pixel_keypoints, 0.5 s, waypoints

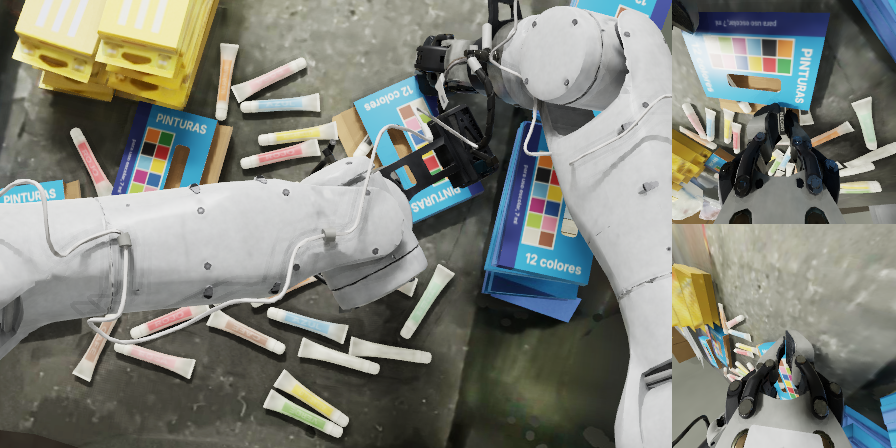R 85 -161 1063, -51 -14 85, 85 5 52, 0. L 43 -21 1050, 12 -11 99, 48 88 4, 5. Camera 1051, 0 -16 -99

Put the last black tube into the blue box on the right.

R660264500 L510507504543500502525452501
